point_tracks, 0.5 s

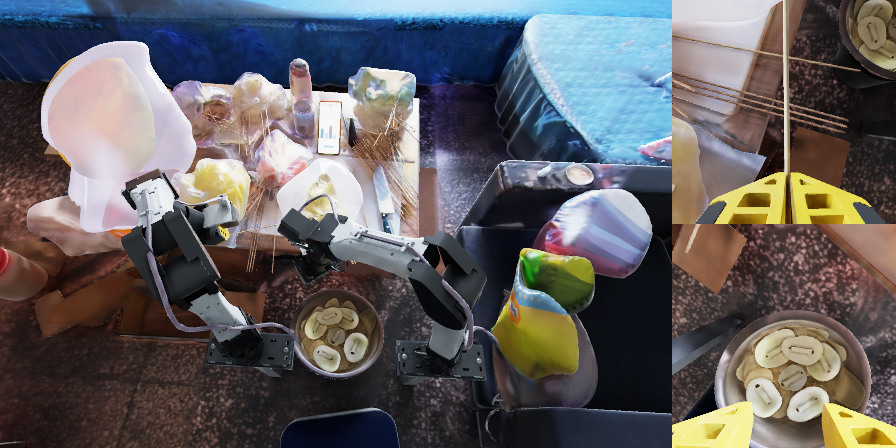R -54 116 897, -16 39 90, 83 -44 34, 34. L -284 27 906, 49 32 81, 22 86 -47, 1. Camera 1363, 0 -48 -88
0: (320.2, 255.0, 0.788)
1: (305.2, 275.3, 0.887)
2: (323.4, 264.9, 0.906)
10: (185.1, 219.1, 0.809)
11: (224.6, 238.3, 0.901)
12: (224.0, 231.2, 0.911)

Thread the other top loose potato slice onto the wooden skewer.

0: (324.1, 274.1, 0.838)
1: (312.3, 290.3, 0.940)
2: (328.9, 287.5, 0.948)
10: (185.1, 219.1, 0.809)
11: (224.6, 238.2, 0.902)
12: (224.0, 231.3, 0.911)
